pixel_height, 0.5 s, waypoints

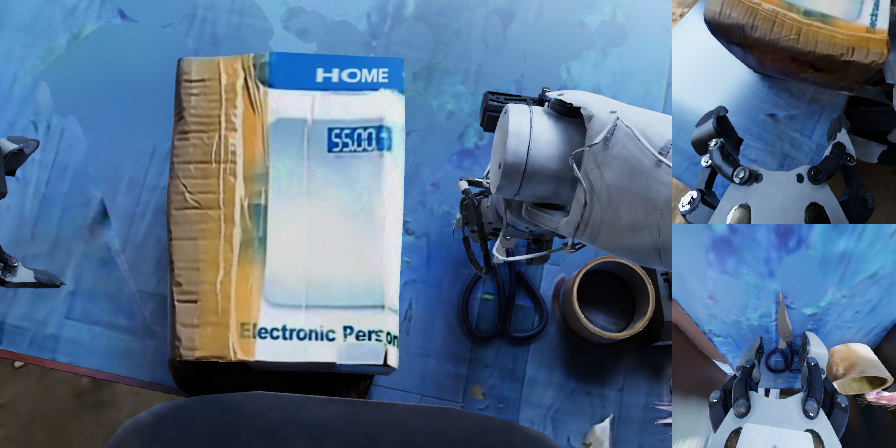R 179 946 243, -1 100 0, 99 1 -13, 51. L -269 835 235, 80 56 22, 27 0 -96, 120. Camera 965, 0 97 26, 100 0 0

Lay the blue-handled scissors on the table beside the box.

R502239009500500500501 L051216130500500500501
